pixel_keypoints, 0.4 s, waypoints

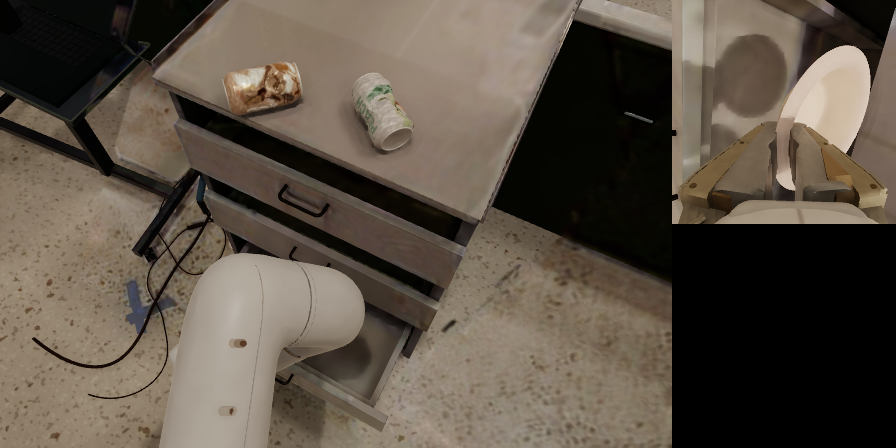R -183 212 1103, 18 -18 97, 21 -95 -22, 2. Camera 1330, 0 -50 -86

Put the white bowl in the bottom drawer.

R431643621445622608446614610
